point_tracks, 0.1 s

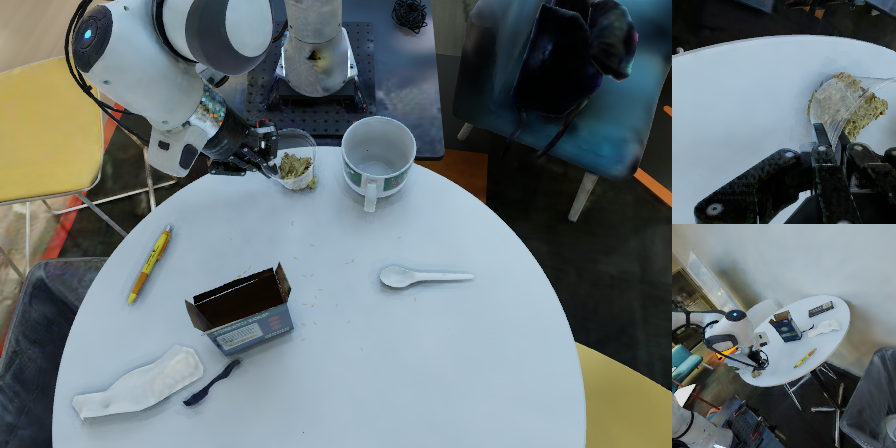R -112 -92 801, 42 30 86, 87 -40 -28, 7. Camera 725, 0 -45 -89
0: (223.9, 135.3, 0.698)
1: (261.7, 172.0, 0.805)
2: (275.4, 164.8, 0.797)

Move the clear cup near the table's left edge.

0: (223.5, 134.0, 0.695)
1: (261.5, 170.9, 0.802)
2: (275.4, 163.6, 0.795)
